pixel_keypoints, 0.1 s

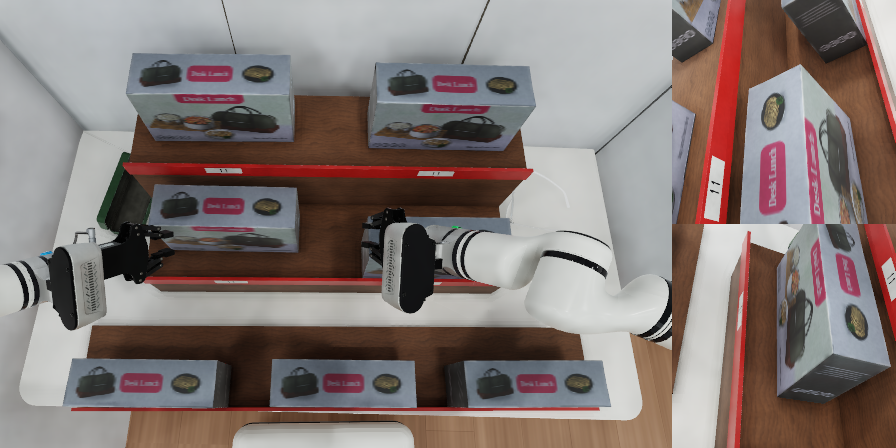R 55 18 719, -51 -8 86, 2 -100 -8, 23. L -269 31 730, 50 -20 84, -3 97 25, 24. Camera 955, 3 -35 -94

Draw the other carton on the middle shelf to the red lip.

R561522505513534505514488505 L239558497314544496313508497
